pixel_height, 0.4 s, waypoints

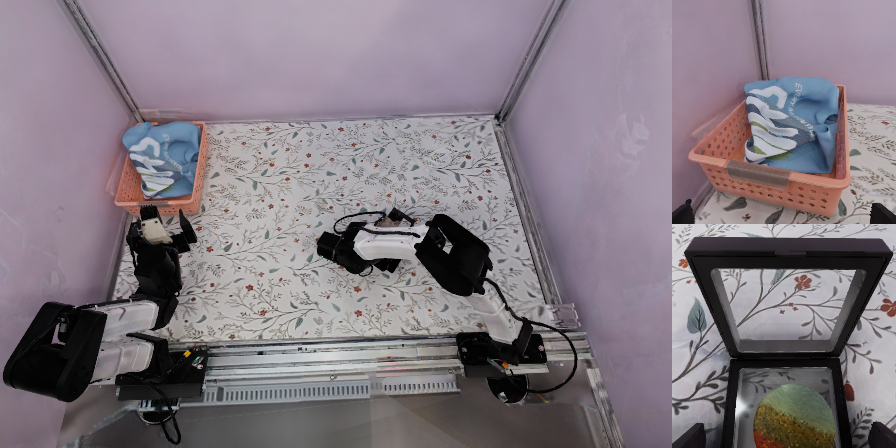R 139 973 486, 49 65 58, 78 -3 -63, 88. L -416 839 482, -31 8 95, 95 6 30, 94. Camera 995, 0 87 49, 100 0 0

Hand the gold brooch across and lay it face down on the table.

R388238096489494507496 L161219156
